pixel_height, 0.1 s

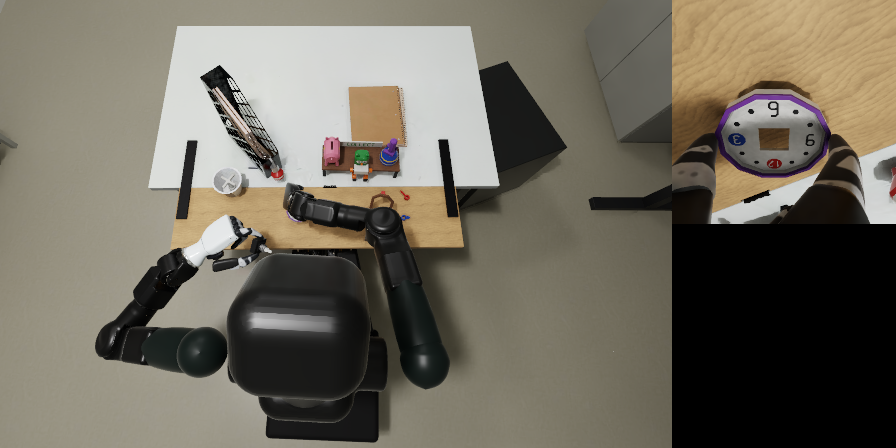R -116 1085 428, 14 96 23, -84 -1 54, 76, tips 13 15 207, 18 108 203, -3 55 138, -25 64 135, -47 75 136. L -188 858 236, 95 27 -14, 27 -57 77, 37, tips 7 46 189, 16 136 185, 25 88 133, 47 96 126, 69 107 120. Camera 1120, 1 95 32, 100 -1 0

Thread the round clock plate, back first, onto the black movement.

R298208035500500500455 L249257275510515498463t500500500i500500500
